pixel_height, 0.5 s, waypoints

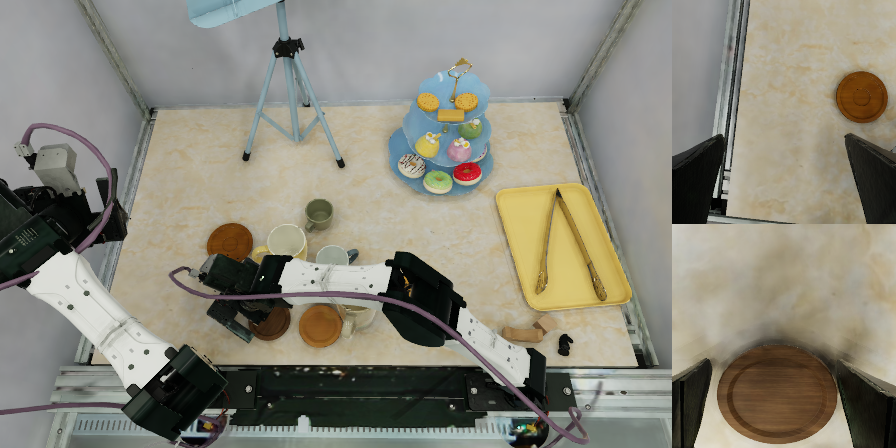R -205 932 318, -40 89 21, 49 1 87, 89. L -430 658 393, -7 59 81, 100 -1 9, 89. Camera 950, -3 87 49, 100 4 0

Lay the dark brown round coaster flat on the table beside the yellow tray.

R263314019499501495501 L097218292500500500501
